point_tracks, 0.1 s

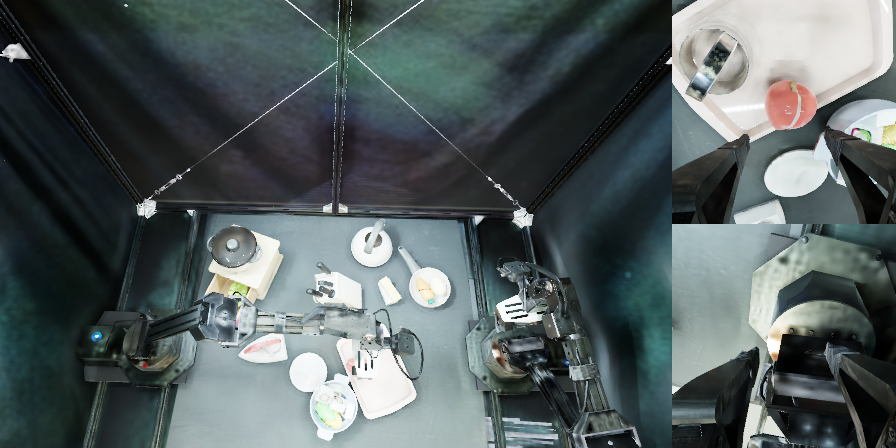R 424 251 1064, -14 54 83, 97 -10 23, 50. L 60 339 1101, -1 56 83, -2 83 -56, 59. Camera 1227, 2 -44 -90
0: (534.1, 307.4, 0.965)
1: (496.3, 328.5, 1.056)
2: (521.3, 324.0, 1.072)
10: (362.6, 341.6, 1.002)
11: (359.9, 373.4, 1.079)
12: (359.5, 342.3, 1.123)

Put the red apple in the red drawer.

0: (534.0, 307.5, 0.965)
1: (496.4, 328.6, 1.056)
2: (521.1, 324.1, 1.072)
10: (360.8, 347.7, 1.020)
11: (357.7, 378.6, 1.097)
12: (358.0, 347.7, 1.142)
